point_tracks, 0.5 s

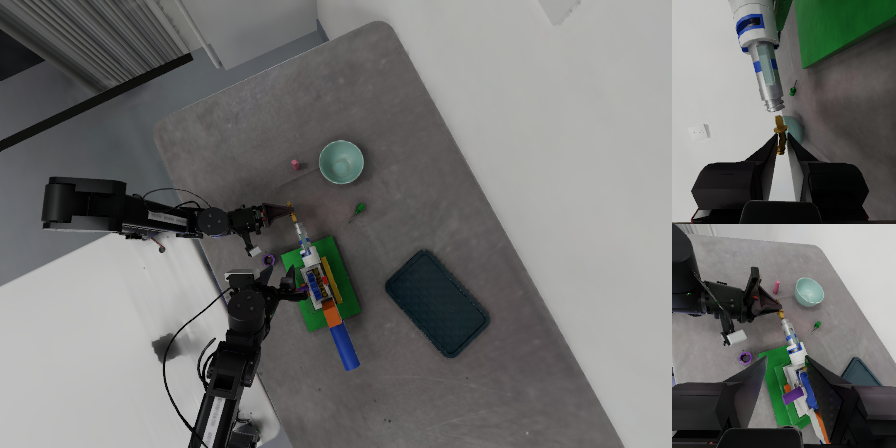R -122 103 744, 22 -56 80, 96 -4 -29, 49. L -121 -35 852, 94 -22 27, -27 2 96, 10. Camera 936, 0 -11 -99
0: (259.6, 312.0, 0.648)
1: (267.3, 270.5, 0.754)
2: (295.5, 270.4, 0.734)
10: (240.5, 220.4, 0.820)
11: (287.6, 210.6, 0.867)
12: (289.2, 209.8, 0.837)

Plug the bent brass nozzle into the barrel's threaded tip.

0: (259.7, 312.0, 0.648)
1: (267.2, 270.5, 0.754)
2: (295.8, 270.4, 0.734)
10: (241.4, 219.7, 0.817)
11: (288.8, 210.1, 0.861)
12: (289.9, 209.6, 0.842)
